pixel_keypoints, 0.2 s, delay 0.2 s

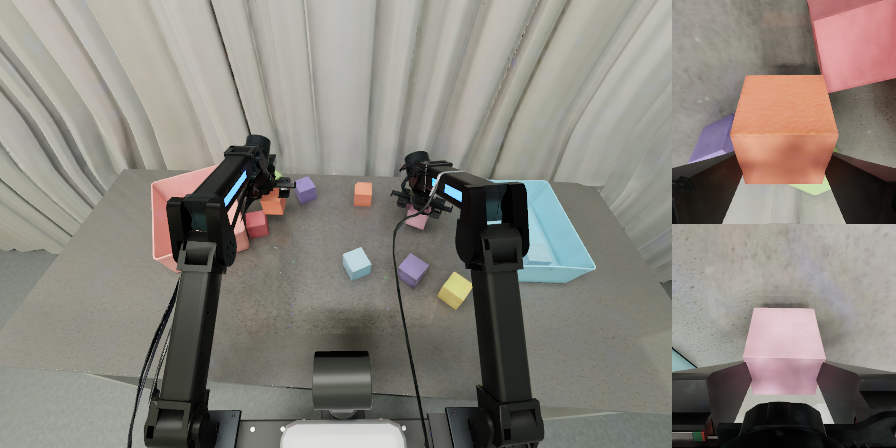R 258 -42 879, 23 28 93, -89 -34 32, 53. L -197 -92 886, 5 23 97, -100 -3 6, 58. Camera 759, -2 -60 -80

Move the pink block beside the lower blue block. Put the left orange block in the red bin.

R552468448555486471544484450 L390413414397438423411436431
